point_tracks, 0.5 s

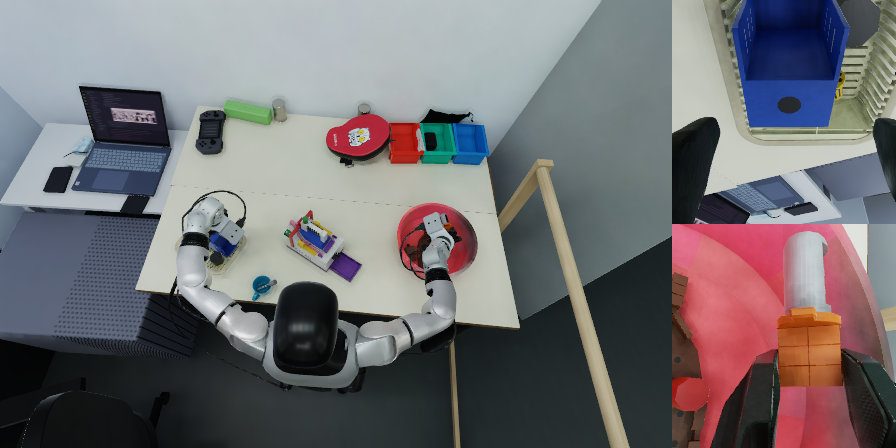R 356 24 1114, 43 -33 84, 77 -36 -53, 29. L -362 19 1053, -23 33 91, -49 77 -41, 73. Camera 1083, 2 -47 -88
0: (441.5, 245.9, 1.013)
1: (440.9, 234.2, 1.127)
2: (455.4, 228.8, 1.101)
10: (211.8, 216.2, 0.943)
11: (205.4, 242.5, 1.034)
12: (225.1, 218.5, 1.072)

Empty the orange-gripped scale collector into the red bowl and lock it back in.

0: (439.6, 239.3, 1.017)
1: (436.2, 231.5, 1.134)
2: (447.3, 234.8, 1.124)
10: (211.8, 216.2, 0.943)
11: (205.3, 242.6, 1.034)
12: (225.0, 218.5, 1.072)
